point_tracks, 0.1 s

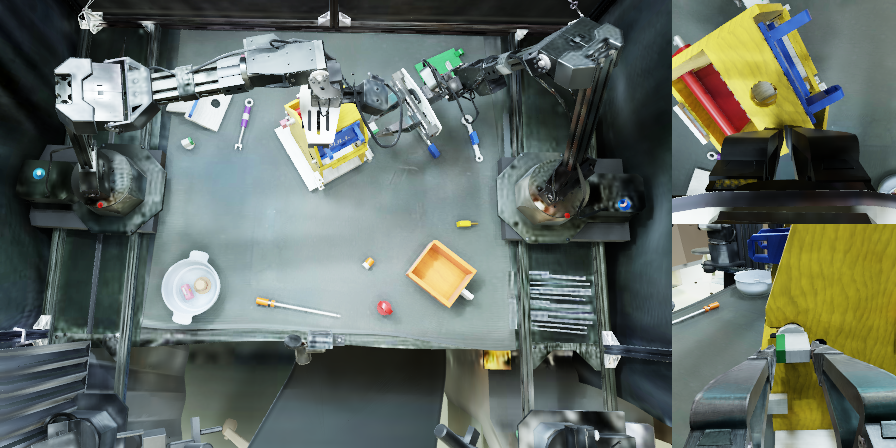R 83 -198 984, -86 50 -11, -51 -85 15, 22. L -38 -182 887, -1 22 98, 1 98 -22, 0. Camera 1064, 1 -19 -98
0: (425.4, 100.1, 0.997)
1: (381.7, 135.9, 0.980)
2: (371.0, 119.0, 0.987)
10: (313.6, 94.7, 0.770)
11: (315.7, 131.0, 0.885)
12: (315.6, 121.0, 0.890)

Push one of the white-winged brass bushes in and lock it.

0: (421.6, 103.1, 0.997)
1: (375.4, 134.8, 0.982)
2: (370.2, 126.9, 0.985)
10: (315.6, 97.2, 0.786)
11: (315.1, 133.0, 0.900)
12: (315.1, 123.1, 0.905)
